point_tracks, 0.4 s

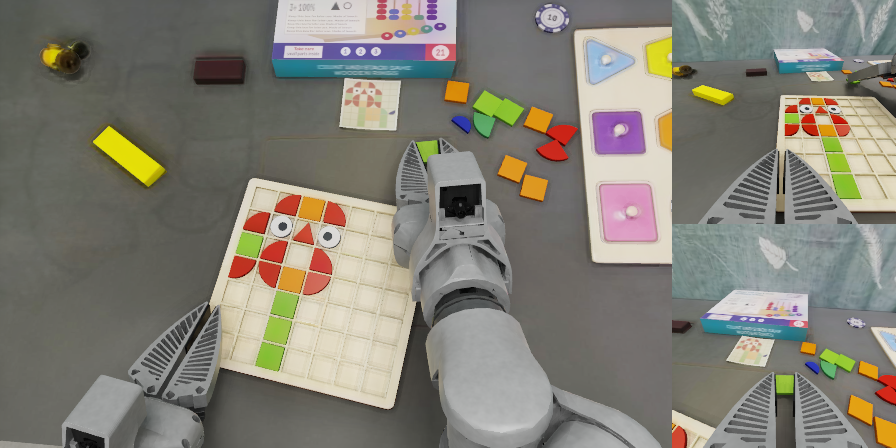R 104 -79 637, 0 -62 78, 99 -9 -7, 22. L -139 103 615, 25 -61 75, 96 21 -15, 6. Camera 623, -9 -28 -96
0: (444.5, 218.8, 0.543)
1: (409.5, 155.2, 0.639)
2: (447.4, 151.6, 0.636)
10: (153.5, 413.1, 0.525)
11: (219.7, 321.4, 0.613)
12: (197.2, 315.6, 0.617)

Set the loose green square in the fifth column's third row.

0: (444.3, 214.7, 0.541)
1: (409.8, 151.1, 0.636)
2: (443.8, 147.5, 0.634)
10: (153.5, 413.2, 0.525)
11: (218.1, 321.0, 0.614)
12: (199.1, 316.1, 0.617)
